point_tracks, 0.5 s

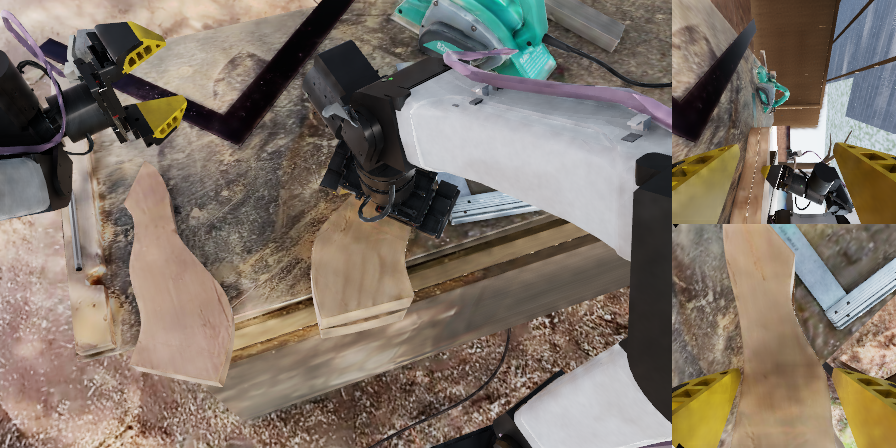R 66 -32 612, 13 18 97, 90 40 -19, 94. L -208 -182 610, 83 -48 28, 2 -48 -88, 93. Camera 595, 1 -48 -87
0: (386.7, 169.9, 0.495)
1: (347.9, 180.3, 0.623)
2: (432.7, 216.6, 0.601)
10: (70.4, 116.5, 0.576)
11: (152.2, 37.6, 0.560)
12: (178.4, 106.9, 0.659)

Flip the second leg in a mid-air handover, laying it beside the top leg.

0: (383.5, 175.0, 0.507)
1: (346.0, 186.4, 0.635)
2: (430.4, 220.3, 0.612)
10: (70.3, 116.5, 0.576)
11: (152.0, 37.2, 0.560)
12: (178.5, 107.2, 0.660)
